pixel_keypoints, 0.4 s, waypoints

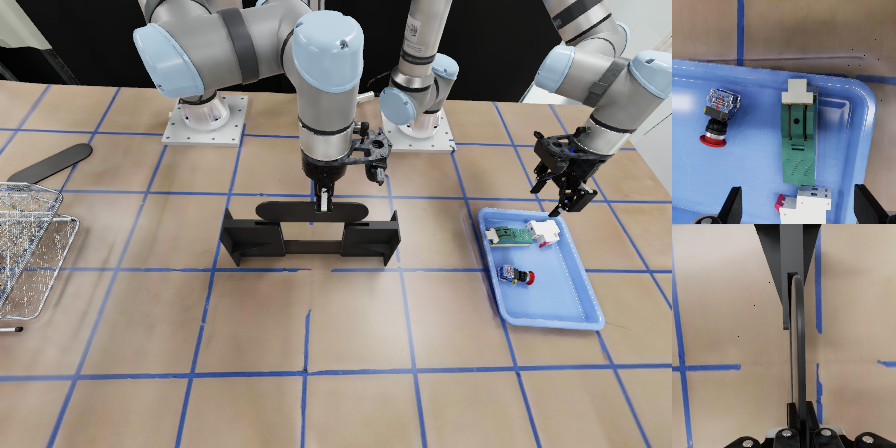R -26 -38 565, -6 50 87, 1 87 -50, 7. L 506 -50 688, -4 65 76, -8 -76 64, 78. Camera 709, 6 -50 -87

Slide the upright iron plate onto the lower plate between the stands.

R489411500487466497487478503 L779446566729467559747511590
